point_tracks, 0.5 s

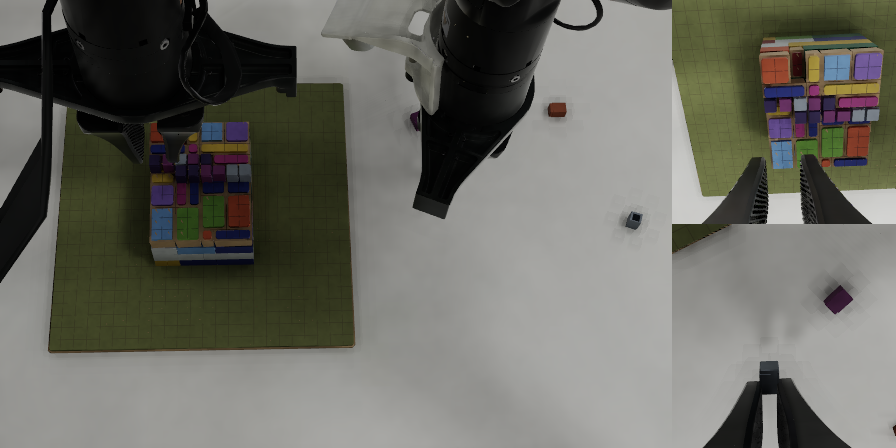R 78 -49 721, -4 42 91, 37 -84 40, 6. L -105 -51 647, -3 43 90, 100 -1 4, 14. Camera 680, 4 -41 -91
0: (487.9, 42.3, 0.612)
1: (450.0, 164.0, 0.715)
2: (463.2, 131.1, 0.726)
10: (126.4, 12.9, 0.539)
11: (184.0, 136.0, 0.648)
12: (124.6, 136.5, 0.647)

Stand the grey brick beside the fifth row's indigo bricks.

0: (523.8, 55.5, 0.594)
1: (446.9, 107.4, 0.710)
2: (462.4, 78.4, 0.713)
10: (113.2, -24.7, 0.529)
11: (245.4, 136.0, 0.611)
12: (195.1, 133.3, 0.626)
